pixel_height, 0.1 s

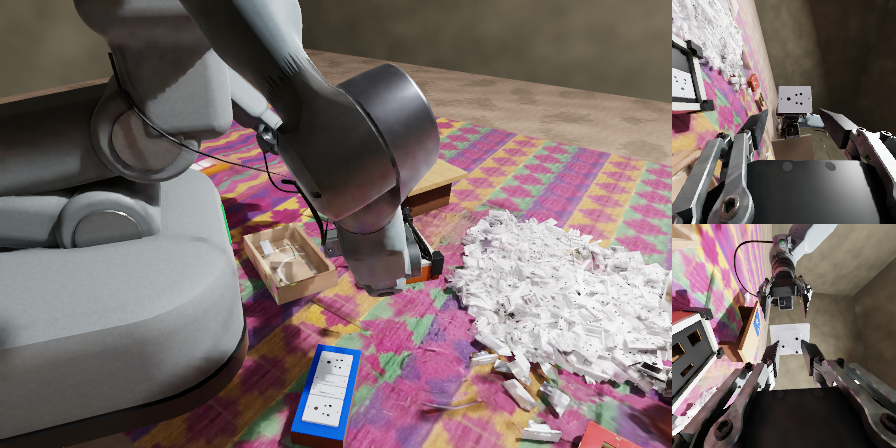R 60 394 855, -3 -6 100, -16 -98 -6, 31. L 28 401 910, 60 -4 -80, -16 -98 -7, 70. Camera 663, 0 51 86, 100 0 0

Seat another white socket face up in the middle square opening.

R364175269500500500469 L349166265500499499501
